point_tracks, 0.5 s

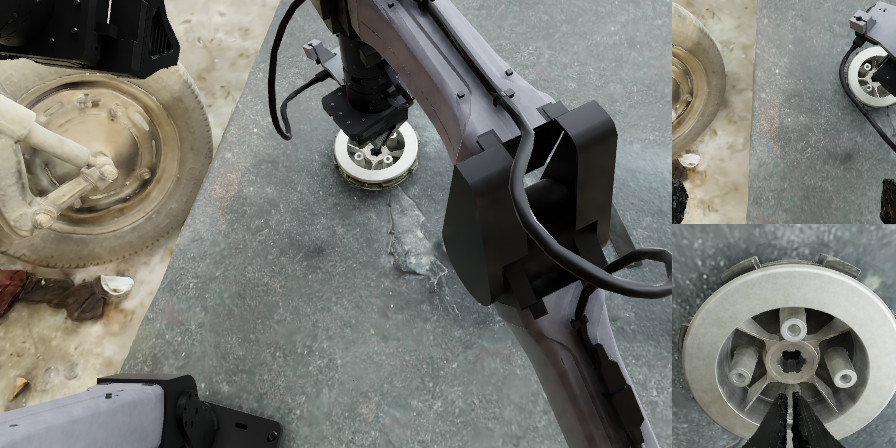R 53 -109 609, 13 42 90, 82 -55 14, 6. L -173 -140 367, 21 -6 98, 97 17 -19, 94. Camera 568, -11 -40 -91
0: (371.5, 73.7, 0.501)
1: (368.8, 144.8, 0.607)
2: (384.9, 134.2, 0.610)
10: (-37.2, -26.2, 0.250)
11: (180.1, 51.3, 0.356)
12: (51.4, 37.3, 0.378)

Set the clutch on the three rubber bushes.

0: (370.3, 84.2, 0.524)
1: (361.5, 154.0, 0.629)
2: (388.1, 136.7, 0.636)
10: (-37.5, -26.3, 0.250)
11: (180.0, 51.2, 0.356)
12: (51.2, 37.3, 0.378)
